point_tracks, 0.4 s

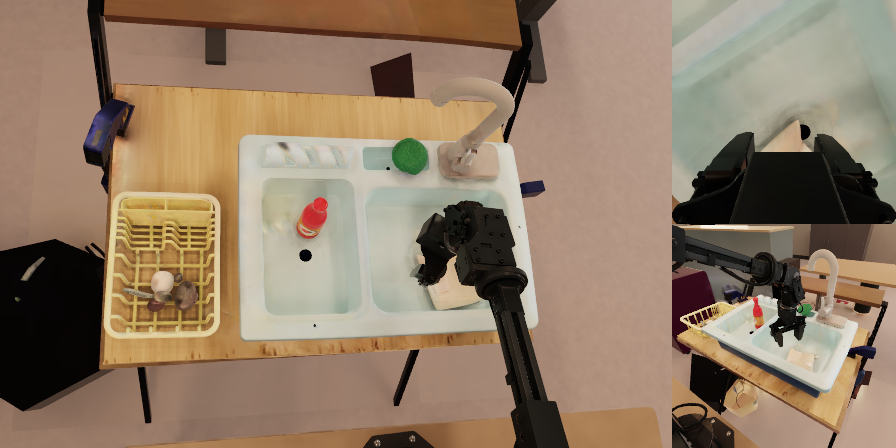R 123 44 750, -20 29 94, 44 -83 35, 45. Camera 775, 20 -26 -94
0: (468.4, 232.8, 0.638)
1: (420.5, 279.2, 0.739)
2: (439.5, 236.9, 0.762)

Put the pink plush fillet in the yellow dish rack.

0: (474.4, 237.0, 0.646)
1: (426.0, 282.6, 0.747)
2: (445.0, 239.8, 0.770)
